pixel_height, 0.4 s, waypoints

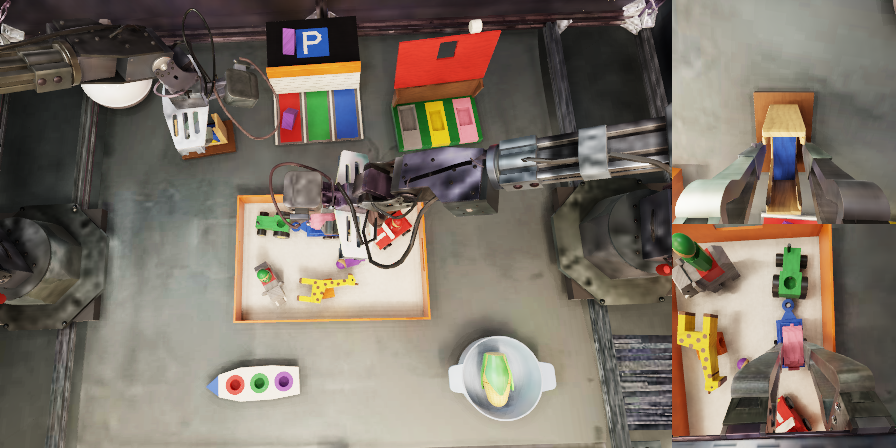R -27 665 157, -48 88 -1, -1 0 100, 20. L -243 684 319, 0 100 0, -17 0 99, 33. Camera 725, -2 98 22, 100 2 0

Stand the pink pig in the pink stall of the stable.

R350200084507529501488 L202131041499501500501
